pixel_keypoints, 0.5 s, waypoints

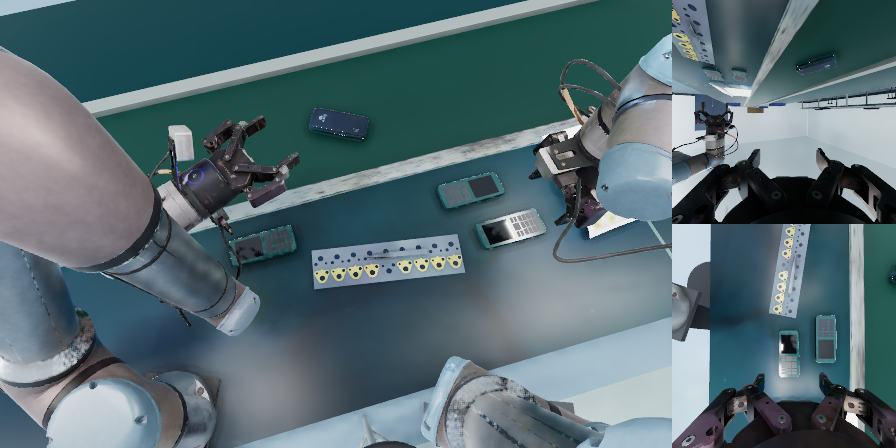R 373 -44 673, 3 39 92, -27 -88 39, 87. L -87 -139 610, 77 -60 22, -63 -70 33, 88. Camera 748, -3 -39 -92

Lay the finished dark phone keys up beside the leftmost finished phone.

R754400476730500478699417482 L383434500
